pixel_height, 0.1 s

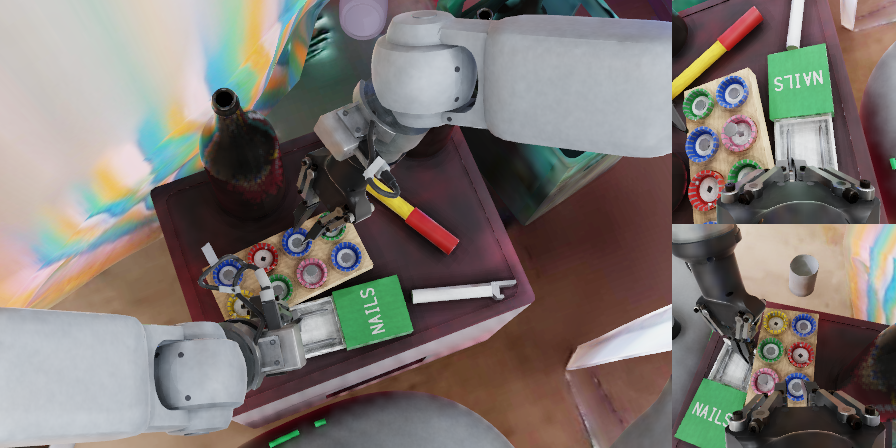R -40 946 255, -41 87 -29, -59 0 81, 16. L -47 1032 171, 27 90 34, 22 29 -93, 4. Camera 1389, 0 96 27, 100 0 0

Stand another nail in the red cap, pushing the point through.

R302234443500500500501 L297318373500500500496
